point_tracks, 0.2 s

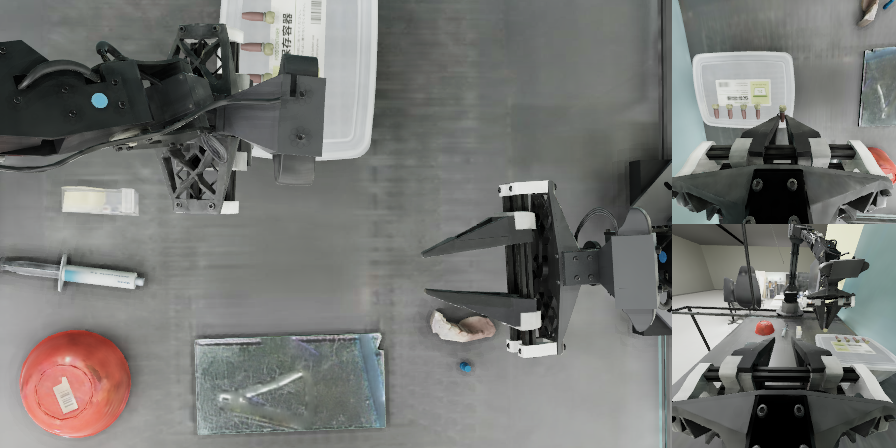R 92 43 694, -99 6 -11, -6 -100 -1, 24. L -83 -87 728, 29 -3 96, -4 100 5, 8. Camera 859, 8 -1 -100
0: (574.0, 264.5, 0.708)
1: (443.6, 298.6, 0.694)
2: (440.7, 248.7, 0.694)
10: (182.3, 116.3, 0.614)
11: (244.7, 143.8, 0.729)
12: (245.6, 113.5, 0.728)

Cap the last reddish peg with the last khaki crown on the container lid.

0: (578.6, 264.0, 0.709)
1: (448.0, 298.3, 0.697)
2: (444.9, 248.2, 0.697)
10: (203.3, 80.1, 0.614)
11: (242.7, 116.5, 0.733)
12: (243.6, 94.8, 0.733)
